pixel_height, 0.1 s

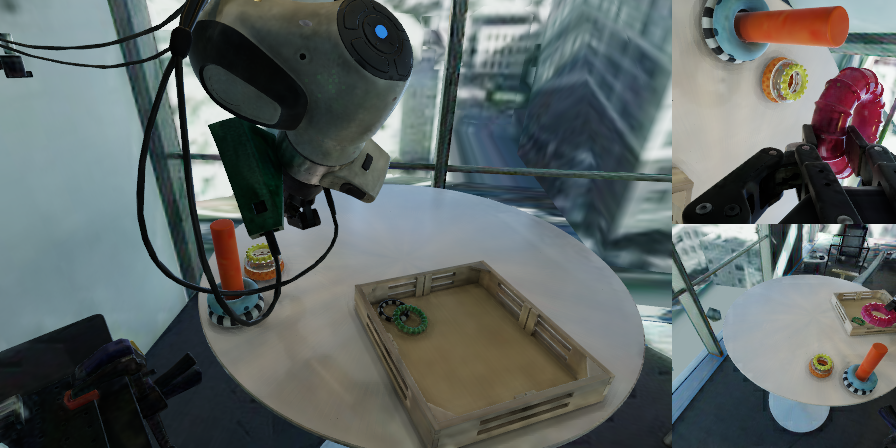R -88 250 530, -35 69 63, -36 -72 59, 27. Camera 495, -1 48 88, 100 1 0

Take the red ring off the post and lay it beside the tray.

R312202242500516503486
